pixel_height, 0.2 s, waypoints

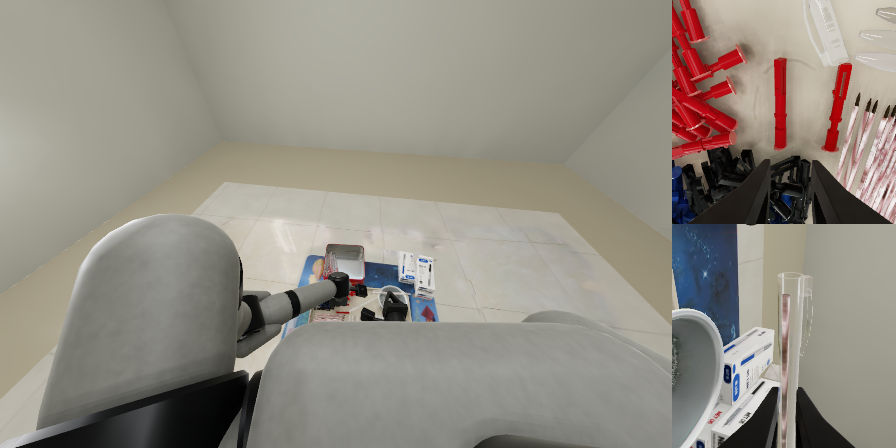R 194 660 292, 6 31 95, 0 -95 31, 8. L 8 766 310, 1 100 -4, 3 -4 -100, 20. Base. Camera 808, 0 71 70, 100 0 0

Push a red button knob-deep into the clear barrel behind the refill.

R390295148500500500495 L338302043501500500499 B500500500
